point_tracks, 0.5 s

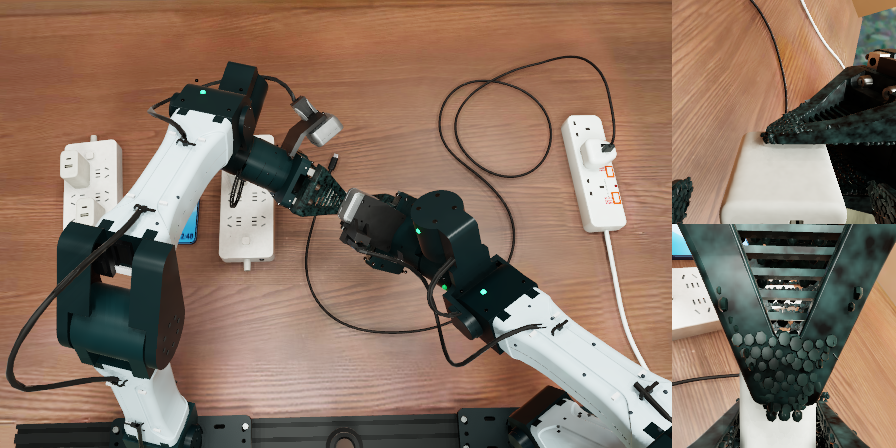R 32 -19 787, -62 -41 67, 44 -89 -14, 27. L 3 -35 779, 84 37 41, 31 29 -90, 78. Camera 905, 0 -30 -95
0: (422.1, 247.9, 0.707)
1: (351.7, 225.2, 0.791)
2: (366.9, 194.4, 0.784)
10: (259.8, 162.6, 0.730)
11: (350.3, 208.3, 0.735)
12: (327.3, 190.0, 0.823)

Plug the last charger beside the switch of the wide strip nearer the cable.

0: (422.0, 247.9, 0.707)
1: (356.1, 216.3, 0.789)
2: (362.5, 203.3, 0.786)
10: (259.6, 162.4, 0.728)
11: (350.2, 207.5, 0.734)
12: (327.7, 190.1, 0.820)
